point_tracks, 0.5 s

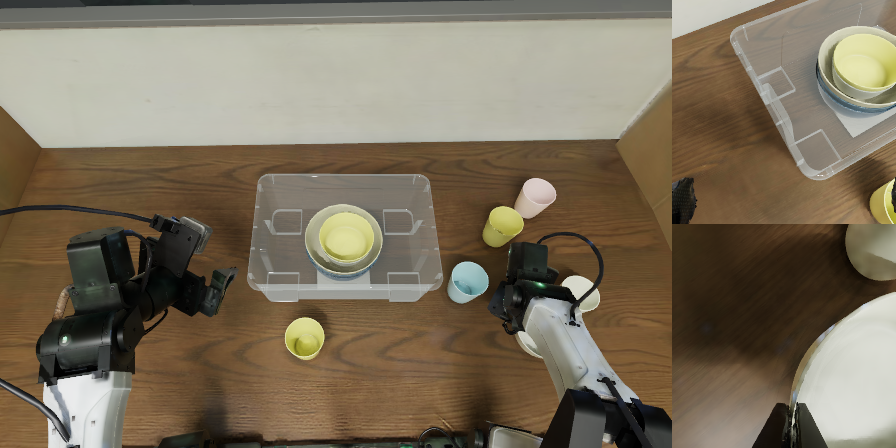R 377 180 828, 37 28 89, 79 41 -46, 3. L -205 60 647, 35 -28 89, 89 40 -22, 92. Camera 883, 1 -49 -87
0: (522.2, 306.3, 0.722)
1: (514.3, 308.9, 0.833)
2: (525.7, 314.7, 0.823)
10: (150.6, 294.0, 0.539)
11: (236.9, 276.6, 0.634)
12: (179.5, 246.9, 0.659)

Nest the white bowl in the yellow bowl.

0: (522.4, 306.3, 0.706)
1: (515.3, 310.0, 0.817)
2: (525.2, 315.1, 0.808)
10: (150.6, 294.0, 0.539)
11: (237.1, 276.7, 0.634)
12: (179.3, 246.7, 0.659)
